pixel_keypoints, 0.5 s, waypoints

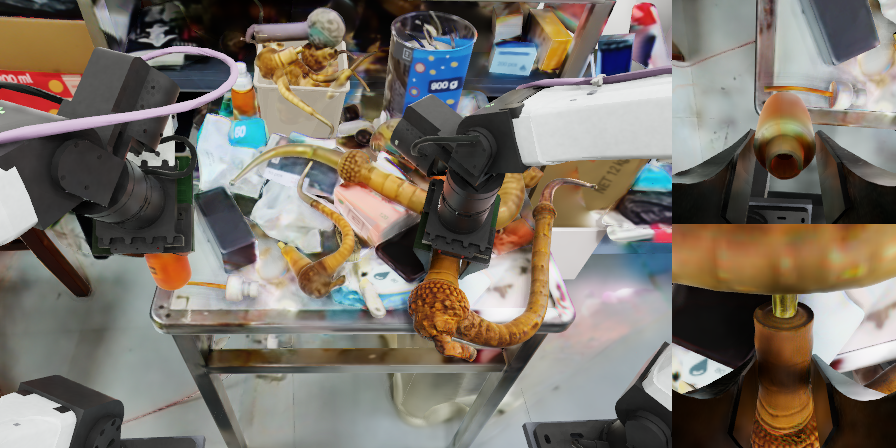R 150 55 647, 8 41 91, 95 24 -19, 40. L -202 24 547, -8 12 99, 100 -2 9, 46. Camera 556, 3 -67 -74

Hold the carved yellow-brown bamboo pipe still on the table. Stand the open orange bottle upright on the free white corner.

R624506496592553496628565499 L290564549353573535307572541
